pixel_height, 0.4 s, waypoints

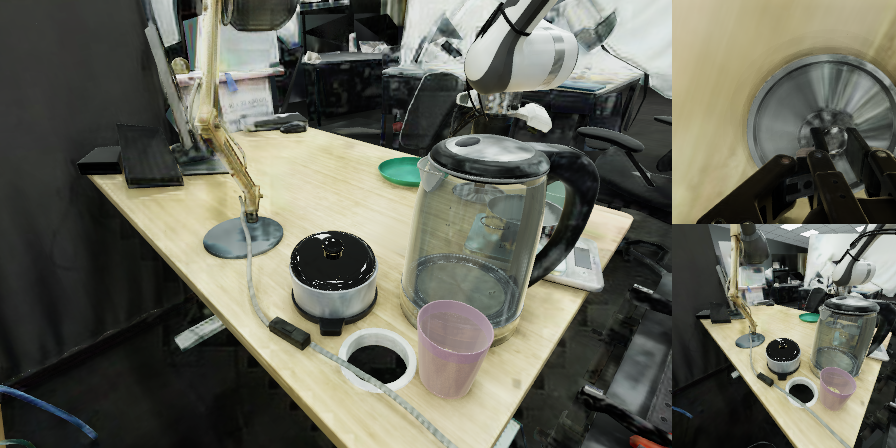R 326 325 740, 0 100 0, -39 0 -92, 22. Camera 349, -1 49 87, 100 2 0

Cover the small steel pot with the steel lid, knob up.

R485161085500500500479
